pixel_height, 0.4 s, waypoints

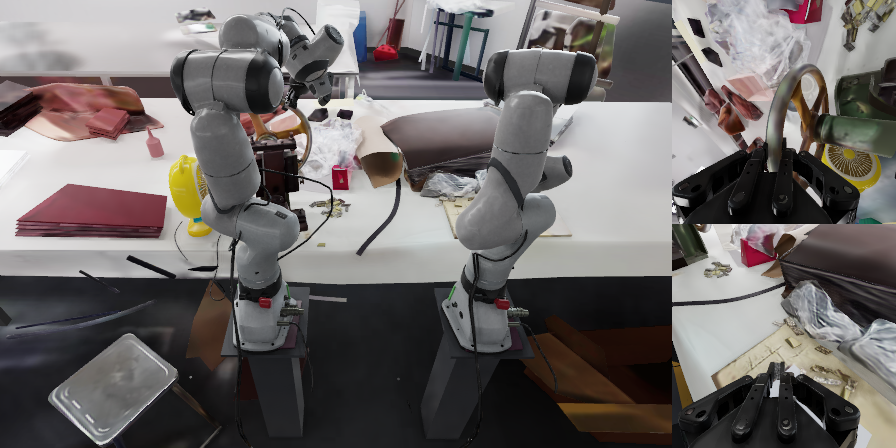R 517 903 1130, -48 77 42, 64 -2 77, 13. L -170 591 1300, -48 78 41, -10 41 -91, 22. Camera 966, 0 66 75, 100 0 0

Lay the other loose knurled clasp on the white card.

R492207065499507502487 L290107367499496514478
